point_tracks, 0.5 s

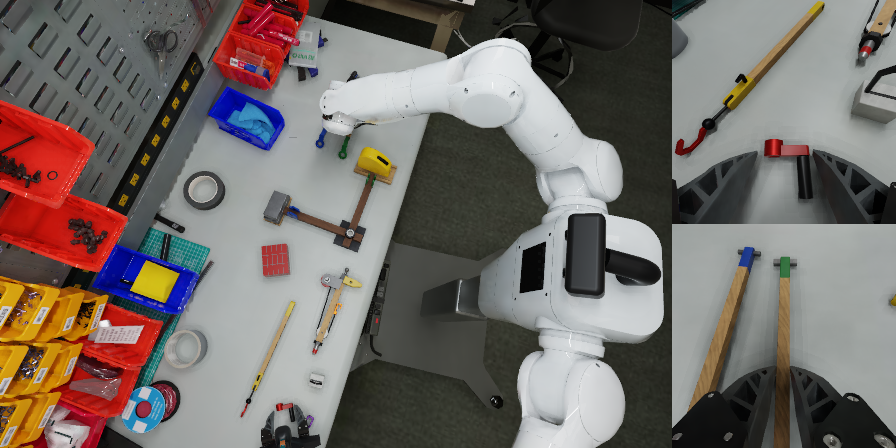R 58 -320 1061, 16 -21 97, 95 30 -9, 11. L -124 454 862, -20 -36 91, 98 -15 16, 48. Camera 966, 0 -27 -96
0: (350.8, 112.2, 0.945)
1: (350.5, 114.7, 1.062)
2: (360.4, 117.5, 1.059)
10: (288.8, 459.6, 0.753)
11: (298.7, 408.6, 0.868)
12: (270.5, 415.3, 0.857)

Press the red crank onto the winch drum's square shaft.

0: (350.7, 112.3, 0.945)
1: (352.2, 115.3, 1.062)
2: (358.6, 117.1, 1.060)
10: (288.8, 458.4, 0.756)
11: (295.0, 408.7, 0.870)
12: (275.1, 413.2, 0.862)
